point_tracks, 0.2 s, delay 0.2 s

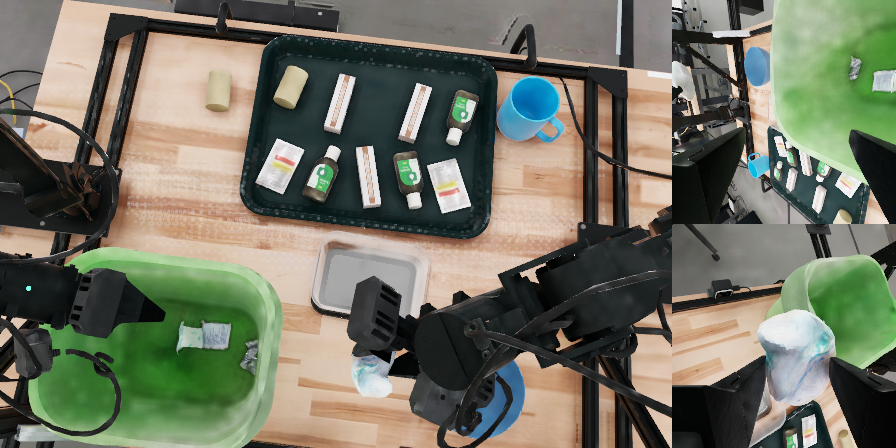R 43 144 584, -62 37 69, -75 -52 -41, 43. L -219 96 606, 69 30 66, -70 5 71, 74. Camera 953, 1 -25 -97
0: (464.8, 331.8, 0.502)
1: (397.6, 370.3, 0.597)
2: (354.7, 345.7, 0.572)
10: (23.3, 286.0, 0.528)
11: (121.0, 308.0, 0.640)
12: (158.2, 313.8, 0.573)

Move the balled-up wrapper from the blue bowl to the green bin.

0: (455.1, 333.6, 0.505)
1: (373.0, 362.4, 0.590)
2: (359.9, 353.7, 0.582)
10: (23.6, 286.0, 0.528)
11: (121.0, 308.0, 0.641)
12: (158.5, 313.8, 0.573)
